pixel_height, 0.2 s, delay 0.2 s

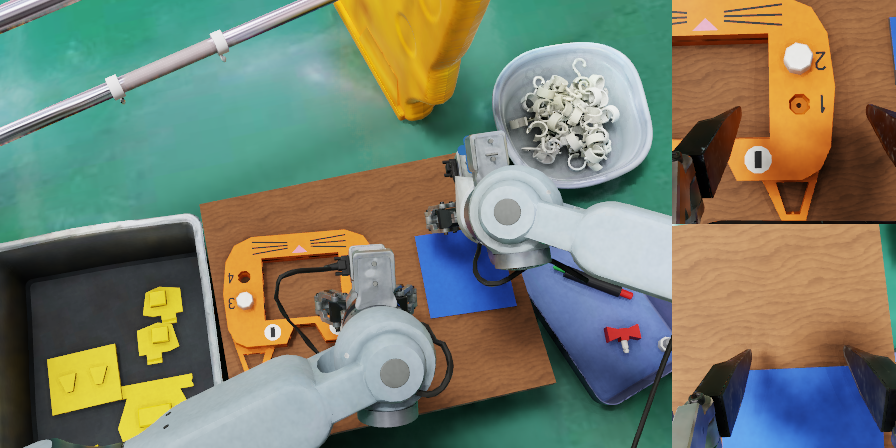R 171 1012 394, -4 94 34, 99 0 14, 62. L 34 973 275, -4 88 47, 100 0 8, 78. Camera 1193, 0 94 35, 100 0 0

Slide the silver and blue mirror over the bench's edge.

R456218170500500500501 L362290220500500500501
